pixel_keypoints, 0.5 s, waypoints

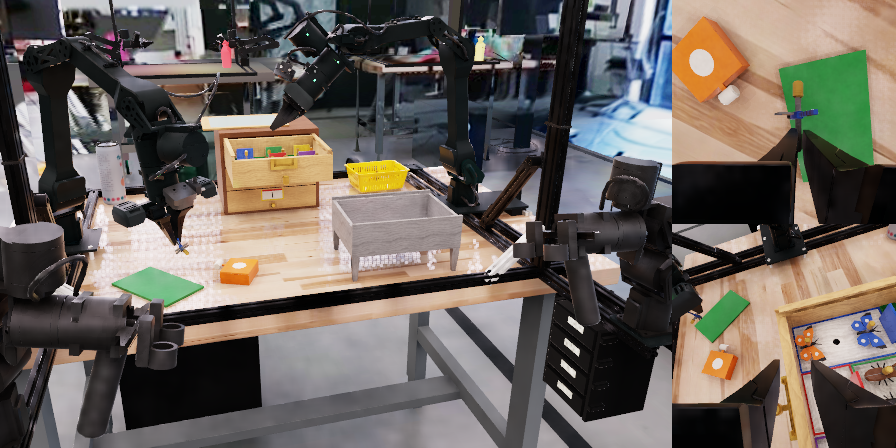R -128 -208 1251, -68 73 6, -8 -15 98, 18. L -291 26 1071, 11 91 40, -73 35 -59, 4. Camera 503, 0 -93 -36

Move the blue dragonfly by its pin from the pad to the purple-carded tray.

R534280420480318409481329412 L340385505374467522379457519
